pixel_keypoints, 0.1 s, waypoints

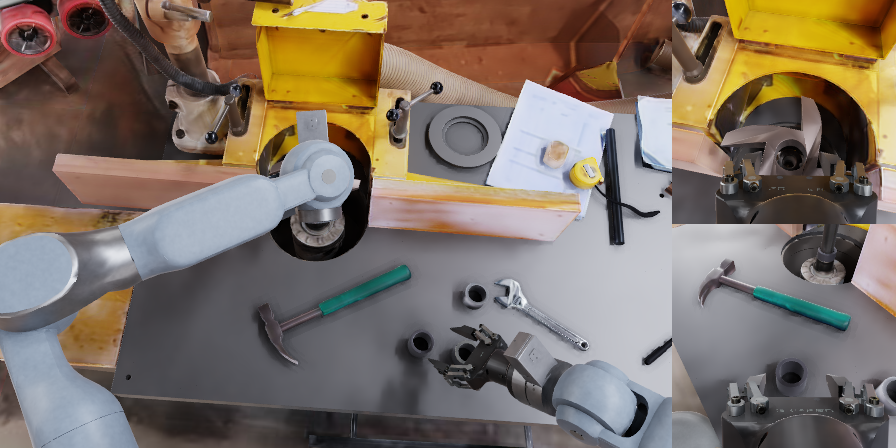R 184 210 974, -49 -6 87, 64 -70 32, 66. L -39 -93 1028, -5 -10 99, 100 -8 4, 64. Camera 1064, 0 -41 -91

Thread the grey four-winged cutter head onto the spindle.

R657709499590712498621651500 L479431509491429507467431509
